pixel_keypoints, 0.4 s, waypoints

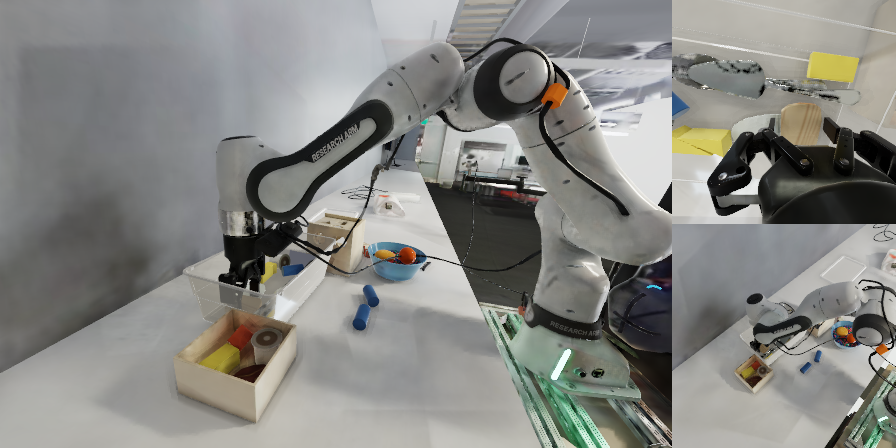R -196 174 581, -6 96 28, -19 26 -95, 74. Camera 366, 8 -96 -28

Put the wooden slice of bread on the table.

R409545501420604497399637509
